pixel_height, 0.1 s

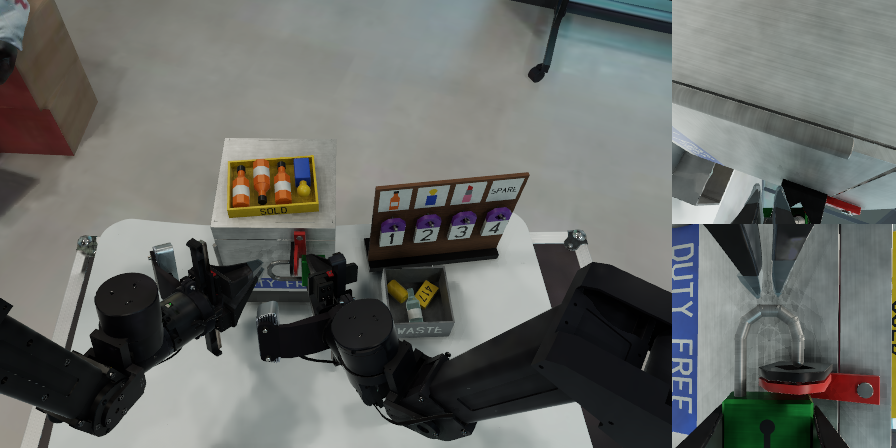R -22 621 358, -42 30 86, 0 -94 33, 42. L -99 626 366, 64 26 72, 0 -94 34, 6. Camera 780, 1 82 58, 100 -1 0

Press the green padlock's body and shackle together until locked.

R313275158500499500458 L254270154500500500501
